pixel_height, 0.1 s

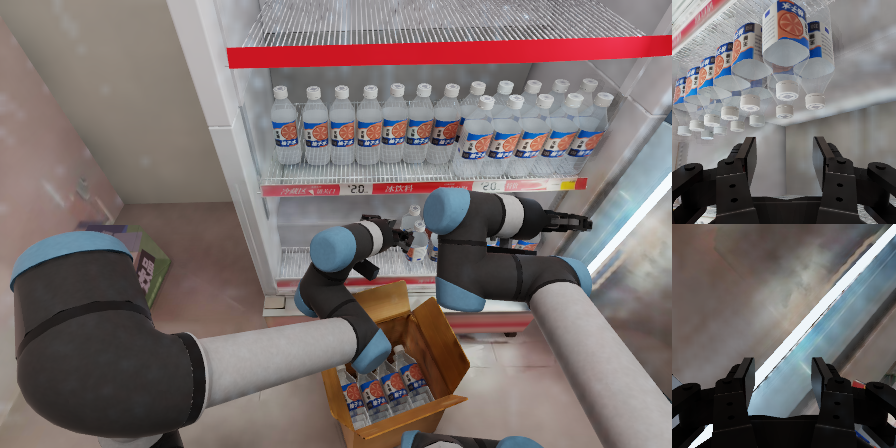R 428 499 442, 93 32 17, -35 67 66, 40. L 138 643 564, 56 53 64, -75 -1 67, 40. Camera 1216, -2 74 67, 100 2 0

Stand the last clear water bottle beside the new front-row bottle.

R571225716500500500501 L386236591495505504499
